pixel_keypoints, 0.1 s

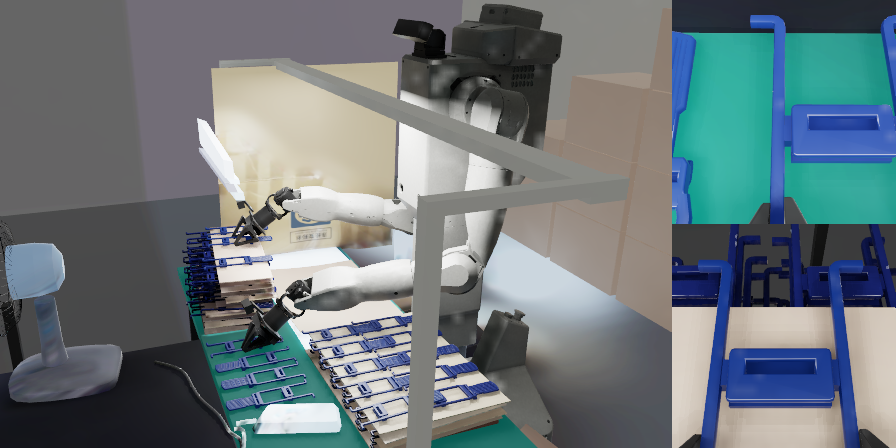R -326 50 2138, -79 61 2, -24 -34 91, 57. L -249 341 1807, -72 69 -4, -35 -32 88, 5. Camera 960, 0 -94 -34

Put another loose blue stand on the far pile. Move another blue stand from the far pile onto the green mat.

R430489500403527505400518495 L442639500411682498412687502
